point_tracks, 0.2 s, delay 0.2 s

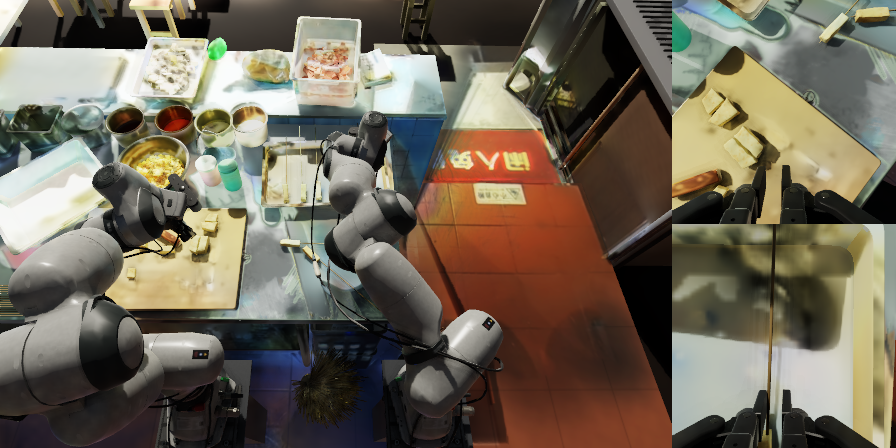R 103 -190 1527, -3 33 95, 100 -5 5, 17. L -417 24 1172, 16 36 92, 64 67 -37, 17. Camera 1255, 3 -50 -86
0: (367.0, 157.2, 1.414)
1: (358.7, 172.9, 1.526)
2: (368.5, 172.5, 1.528)
10: (166.6, 216.7, 1.061)
11: (192.8, 236.9, 1.165)
12: (186.2, 228.1, 1.179)

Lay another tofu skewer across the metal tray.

0: (363.6, 147.6, 1.342)
1: (355.8, 164.8, 1.455)
2: (366.2, 165.3, 1.455)
10: (166.7, 216.6, 1.061)
11: (192.8, 236.8, 1.165)
12: (186.2, 228.1, 1.179)
